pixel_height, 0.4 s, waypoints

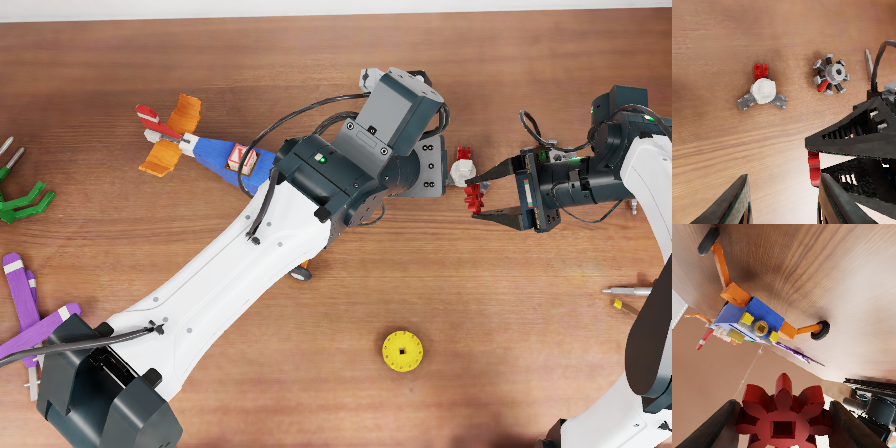R 182 754 326, -81 57 10, 21 45 -87, 43. L 100 669 335, 47 75 45, 88 -43 -19, 34. Camera 904, -1 93 36, 100 1 0

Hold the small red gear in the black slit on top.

R464173175490514516457 L425162234500500500499
